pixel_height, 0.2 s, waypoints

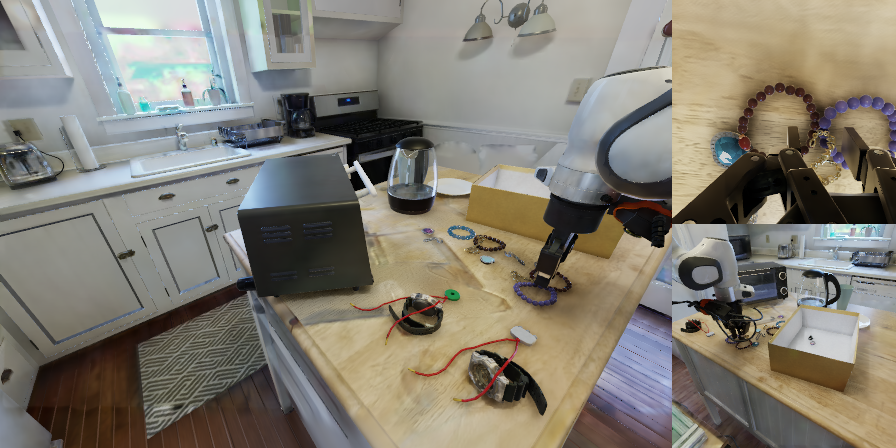R 388 354 413, -2 100 1, -76 -1 -65, 36. Camera 382, -3 47 88, 100 6 0

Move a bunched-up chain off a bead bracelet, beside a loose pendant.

R544276027499502499501
